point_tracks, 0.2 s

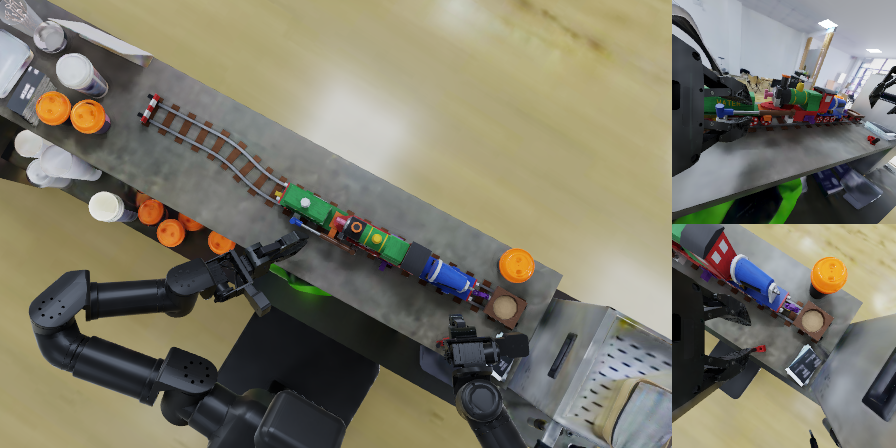R 295 273 1296, 9 5 99, 8 100 -6, 46. L -83 38 1348, 81 -38 45, -22 51 83, 24. Camera 1438, 0 -8 -100
0: (462.0, 342.7, 1.176)
1: (453.5, 320.8, 1.297)
2: (456.0, 347.5, 1.294)
10: (263.6, 257.8, 1.294)
11: (302.5, 242.9, 1.367)
12: (305.5, 234.6, 1.330)

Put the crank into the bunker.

0: (457.8, 350.3, 1.222)
1: (449.1, 329.9, 1.343)
2: (453.4, 352.8, 1.340)
10: (263.5, 257.7, 1.294)
11: (302.5, 242.9, 1.367)
12: (305.5, 234.5, 1.330)
